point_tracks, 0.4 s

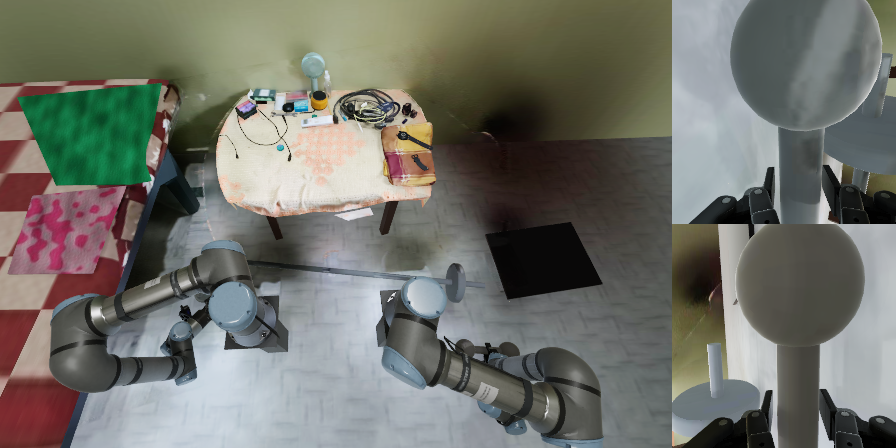R 672 553 1323, 6 -60 80, -2 80 60, 44. L -551 358 1440, 42 -51 75, 10 -80 -60, 44. Camera 1469, -1 -48 -88
0: (496.4, 375.1, 1.227)
1: (488.9, 344.0, 1.304)
2: (484.2, 351.8, 1.342)
10: (203.9, 316.1, 1.350)
11: (221.7, 293.4, 1.421)
12: (223.4, 302.0, 1.459)

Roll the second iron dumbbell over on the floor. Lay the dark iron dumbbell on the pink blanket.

0: (496.0, 374.3, 1.229)
1: (488.5, 343.4, 1.306)
2: (483.8, 351.2, 1.344)
10: (204.4, 315.6, 1.352)
11: (222.2, 293.0, 1.423)
12: (223.9, 301.6, 1.461)
